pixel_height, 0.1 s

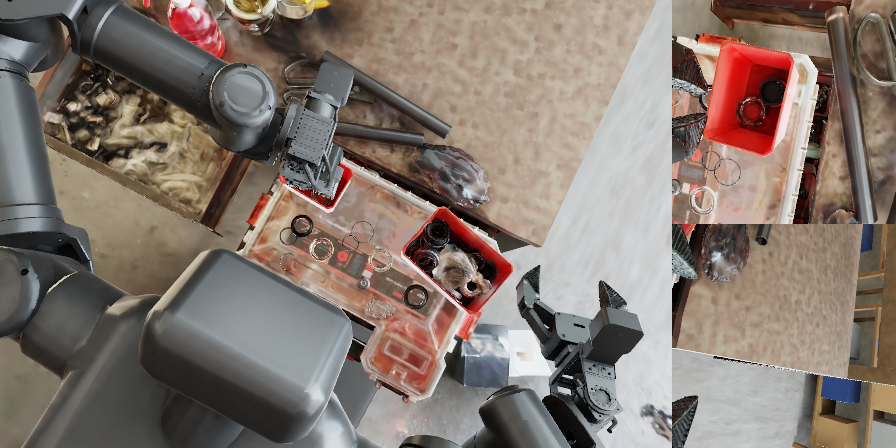R 368 878 55, 21 58 78, 97 -2 -25, 95. L -36 919 188, -2 100 -7, 95 0 -31, 18. Camera 1061, 0 99 14, 100 0 0

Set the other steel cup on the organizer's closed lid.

L313183132501497499501
